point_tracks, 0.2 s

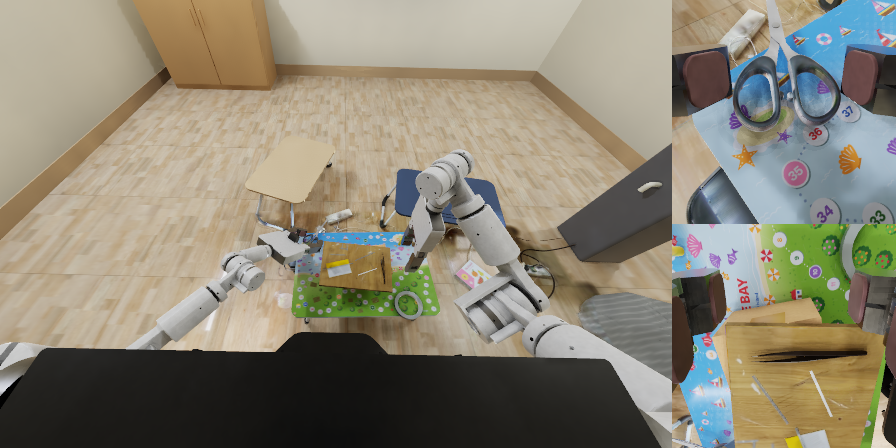R 280 124 892, -2 60 80, -9 80 -60, 101. L -114 65 1101, 47 -13 87, 77 53 -34, 63. Base. Camera 962, 2 -59 -80
0: (417.0, 238.9, 0.796)
1: (406.3, 242.5, 0.928)
2: (409.4, 269.9, 0.856)
10: (296.8, 242.3, 0.997)
11: (318.8, 242.2, 1.087)
12: (306.0, 232.7, 1.116)
base: (0.000, 0.000, 0.000)

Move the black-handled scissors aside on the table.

0: (416.9, 238.9, 0.796)
1: (406.2, 242.5, 0.928)
2: (409.4, 269.9, 0.856)
10: (297.1, 242.5, 0.999)
11: (316.5, 240.6, 1.094)
12: (308.7, 234.8, 1.112)
